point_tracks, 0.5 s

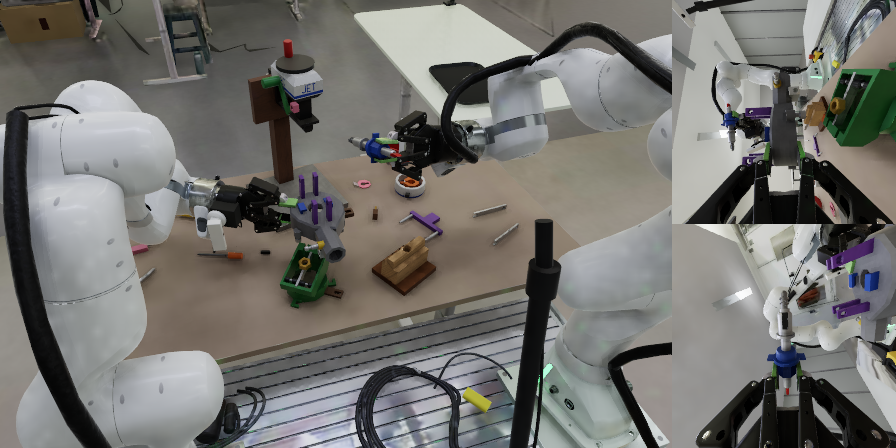R 86 -136 891, -87 16 -47, -2 93 36, 29. L -90 -27 1033, 98 14 -15, -1 75 66, 41. Camera 834, 0 -75 -66
0: (433.0, 144.7, 0.948)
1: (383.5, 136.9, 0.882)
2: (381.9, 163.1, 0.900)
10: (240.4, 203.6, 1.051)
11: (294.4, 222.2, 1.053)
12: (293.0, 200.1, 1.012)

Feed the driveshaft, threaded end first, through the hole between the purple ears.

0: (423.6, 137.7, 0.930)
1: (368.1, 137.1, 0.881)
2: (369.6, 148.2, 0.882)
10: (240.4, 203.7, 1.051)
11: (293.9, 215.3, 1.040)
12: (293.4, 207.6, 1.026)
